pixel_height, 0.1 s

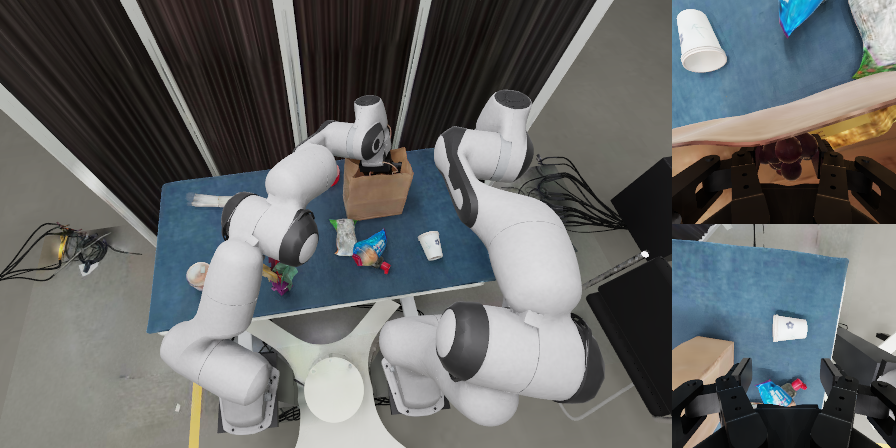R 338 844 548, 0 100 0, 25 0 -97, 60. L 149 1033 708, 23 96 -18, -95 26 18, 42. Camera 1202, -1 88 47, 100 2 0

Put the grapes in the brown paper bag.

R464191358500500500501 L383184168501501501486
